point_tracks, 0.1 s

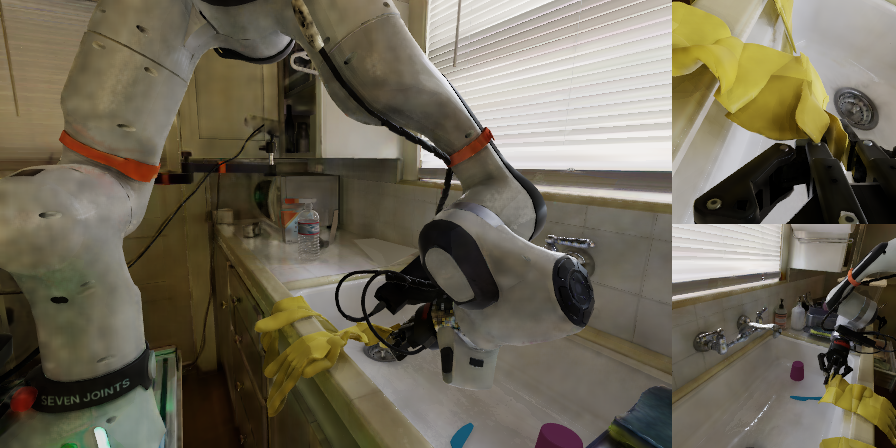R 108 203 616, -37 41 83, 74 -42 53, 12. Camera 518, 0 -98 -19
0: (435.6, 325.1, 0.516)
1: (389.4, 340.9, 0.608)
2: (400.6, 330.5, 0.625)

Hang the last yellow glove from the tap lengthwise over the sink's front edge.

0: (435.9, 325.8, 0.515)
1: (391.9, 339.3, 0.610)
2: (399.0, 332.7, 0.621)
